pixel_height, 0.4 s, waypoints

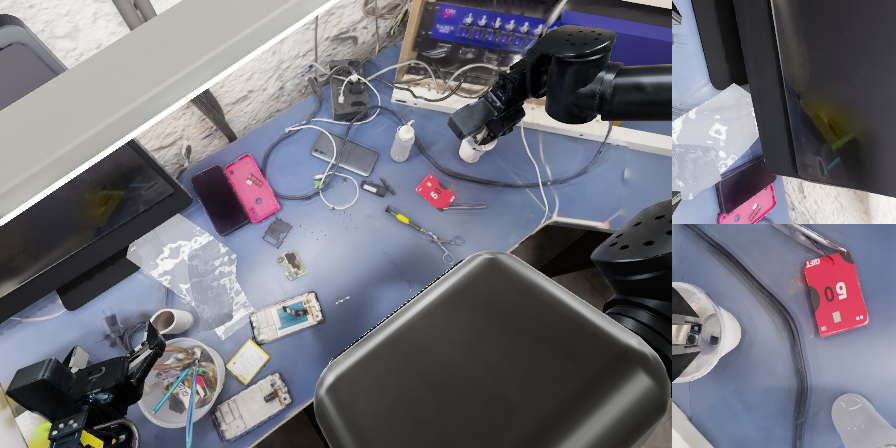R 324 763 418, 0 100 0, -52 0 85, 16. L -347 631 -1, -25 57 78, 95 -2 32, 107. Camera 853, 0 96 27, 100 0 0

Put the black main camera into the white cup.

R479139074500500500484
